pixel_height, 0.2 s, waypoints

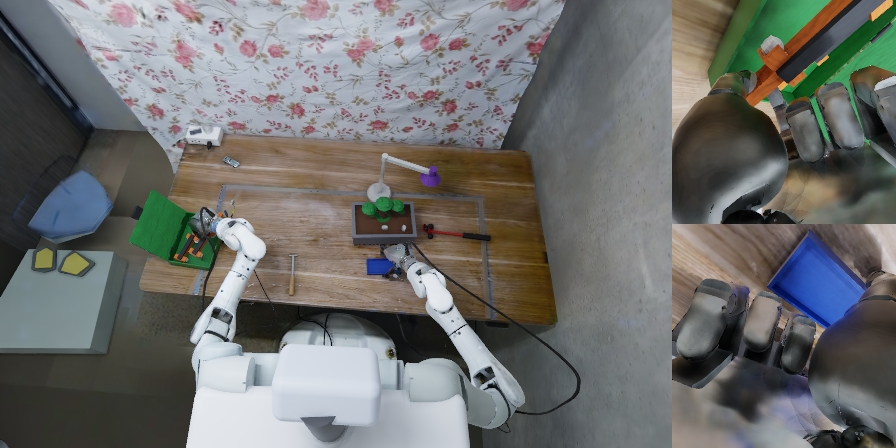R 165 1379 531, -37 93 -1, 1 -1 -100, 71, tips 22 -119 250, 22 -204 249, 29 -143 144, 51 -139 138, 63 -148 117. L -469 1321 671, -12 99 7, -94 -13 31, 14, tips -40 157 226, -39 181 226, -14 157 133, 6 159 130, 24 168 117. Camera 1392, -1 89 46, 100 1 0

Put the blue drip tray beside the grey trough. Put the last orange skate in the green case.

R386266013501500501503t500500500i500500500l500500500 L208226073496484493486i500500500
